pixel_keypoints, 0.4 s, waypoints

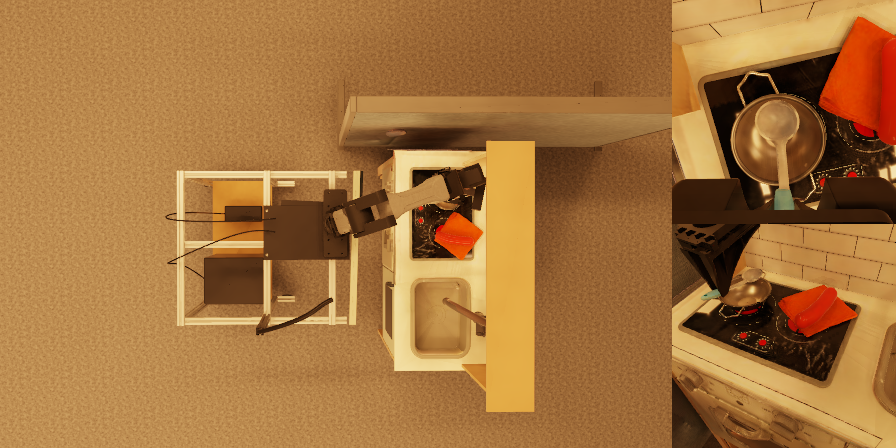R 279 -98 1948, 16 8 98, -20 98 -5, 17. Camera 2009, 3 1 -100

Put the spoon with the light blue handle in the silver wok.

R594442510596443509593458509
